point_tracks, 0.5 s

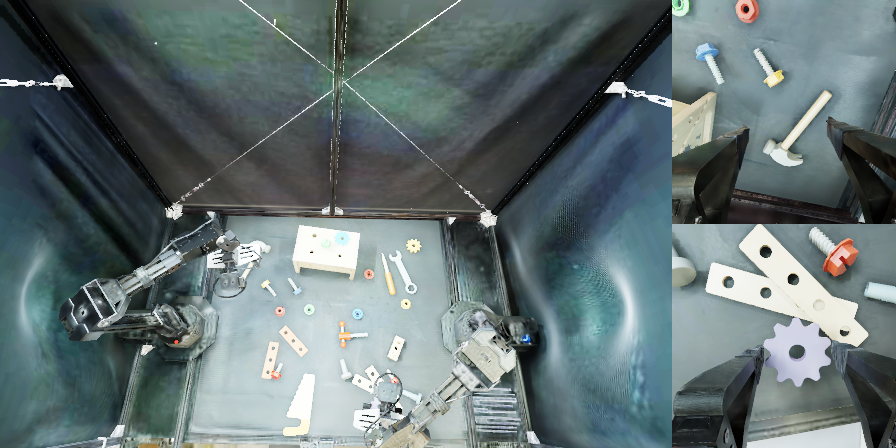R 127 532 1064, 6 3 100, 99 13 -6, 51. L -270 136 1109, 12 53 84, -98 19 2, 59. Camera 1240, 3 -44 -90
0: (382.4, 428.9, 0.944)
1: (367.5, 405.0, 1.066)
2: (391.8, 408.8, 1.061)
10: (232.7, 250.4, 1.008)
11: (234.2, 271.3, 1.109)
12: (259.5, 266.3, 1.108)

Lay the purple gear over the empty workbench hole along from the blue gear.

0: (369.7, 374.7, 0.914)
1: (355.1, 363.1, 1.032)
2: (376.2, 362.8, 1.033)
10: (232.7, 250.4, 1.008)
11: (234.1, 271.3, 1.109)
12: (259.6, 266.3, 1.108)
